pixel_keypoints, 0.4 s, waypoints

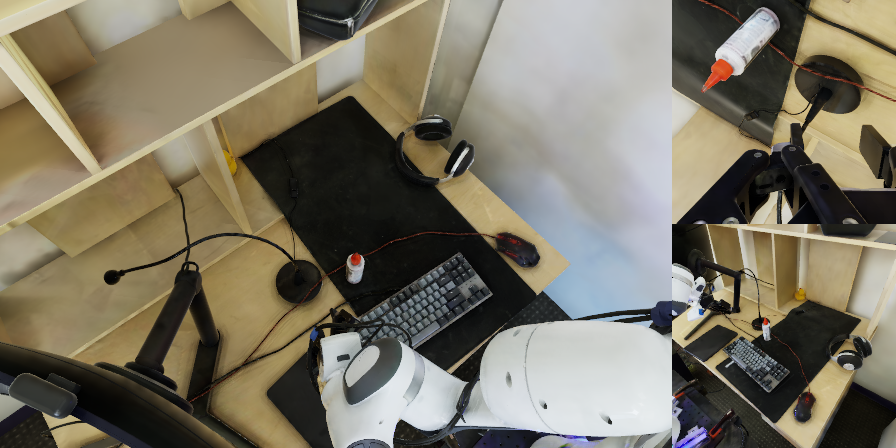R -18 203 939, -17 -33 93, -63 76 15, 47. Camera 1101, 1 -46 -89

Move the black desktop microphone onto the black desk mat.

R462633533477590538451603530
